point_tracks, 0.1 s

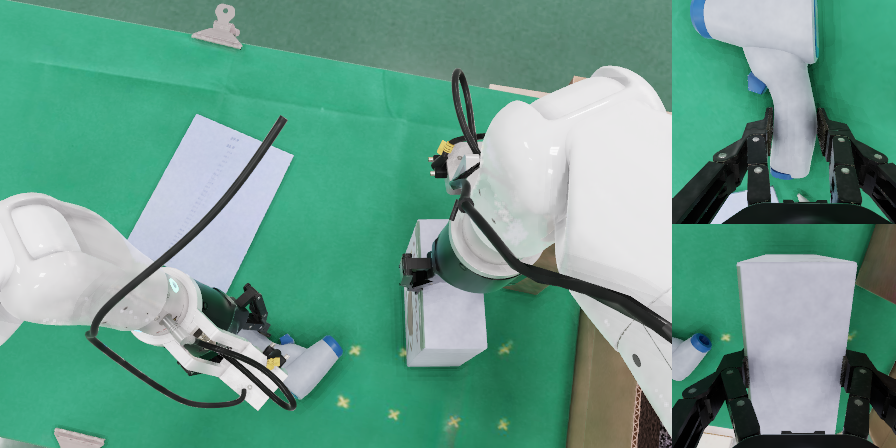R 123 66 763, 0 26 97, 100 -1 0, 63. L -105 148 870, 23 30 92, -66 75 -7, 36. Camera 895, 0 -30 -95
0: (468.2, 262.2, 0.647)
1: (410.4, 284.8, 0.763)
2: (485.5, 284.0, 0.763)
10: (213.7, 326.7, 0.759)
11: (236.8, 359.3, 0.868)
12: (266.8, 325.4, 0.872)

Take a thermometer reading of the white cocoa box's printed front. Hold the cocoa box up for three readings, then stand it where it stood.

0: (468.2, 266.0, 0.647)
1: (428.9, 287.8, 0.763)
2: (466.9, 287.4, 0.763)
10: (214.4, 325.2, 0.757)
11: (247.2, 347.0, 0.868)
12: (257.9, 334.9, 0.869)
